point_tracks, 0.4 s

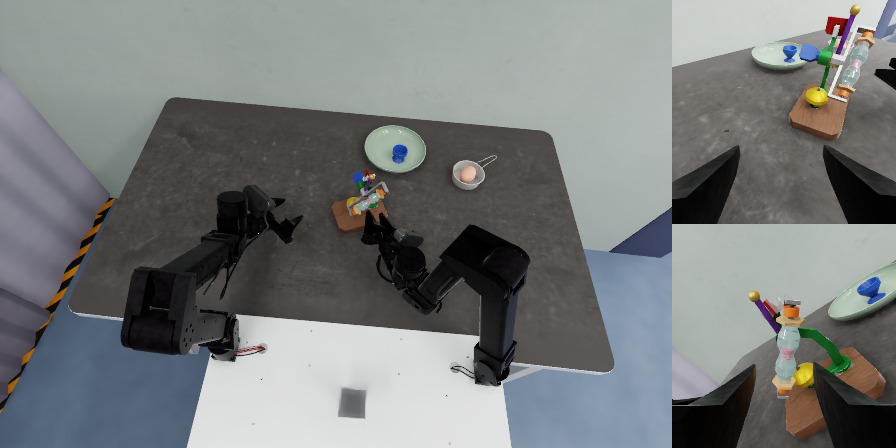R 101 -19 943, -32 -81 49, 71 13 69, 50. L -120 -35 950, 64 -31 70, 70 61 -37, 69. Camera 911, 1 -52 -86
0: (394.1, 256.8, 0.885)
1: (366.6, 214.6, 0.919)
2: (384.0, 218.6, 0.968)
10: (252.2, 225.3, 0.866)
11: (301.1, 221.2, 0.933)
12: (278.4, 200.3, 0.966)

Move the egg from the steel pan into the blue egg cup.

0: (398.4, 256.1, 0.882)
1: (368.0, 214.8, 0.919)
2: (391.6, 218.5, 0.970)
10: (252.3, 225.4, 0.866)
11: (301.2, 221.2, 0.933)
12: (278.5, 200.3, 0.966)
